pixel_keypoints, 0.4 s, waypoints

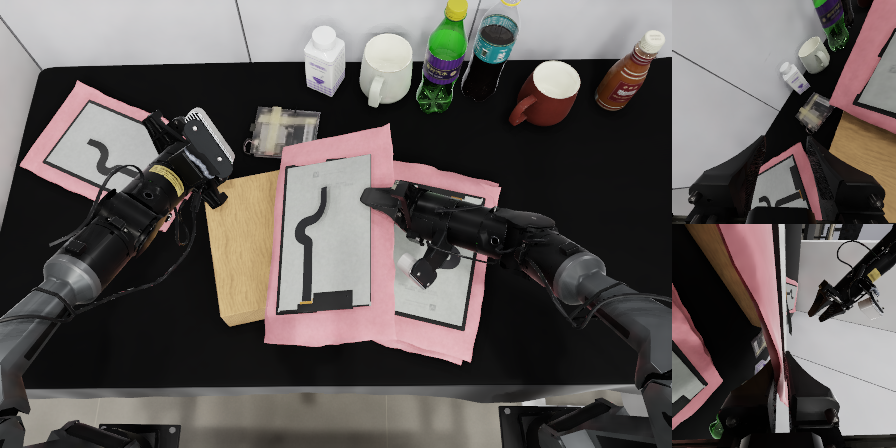R 49 -34 762, -81 -26 53, -42 -36 -83, 6. L -176 -122 779, 26 -56 79, 55 76 36, 52. Camera 857, -1 -39 -92

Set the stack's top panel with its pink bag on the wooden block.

R545469532473456521466448528 L279480508329417498318369480
